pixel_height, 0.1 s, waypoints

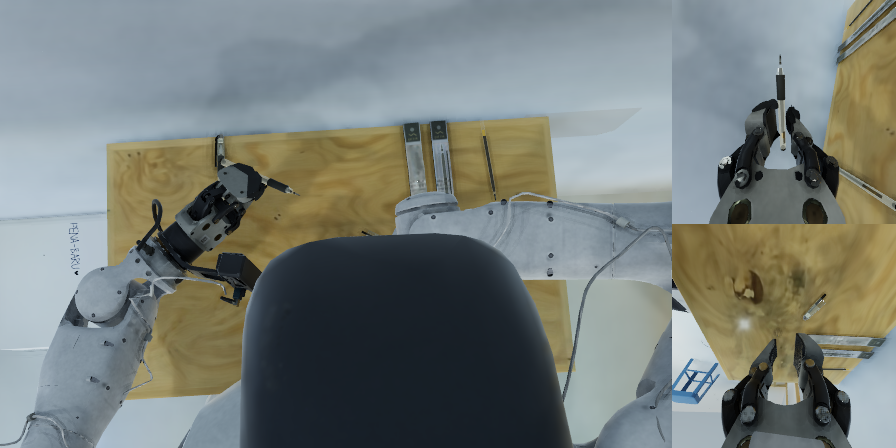R 96 1188 127, -7 100 0, -17 -1 99, 23. L -111 1108 230, 75 -5 66, 28 93 -24, 10. Camera 1259, 0 99 15, 100 0 0

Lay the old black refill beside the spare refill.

R351224157503543524496 L254180150500499500490
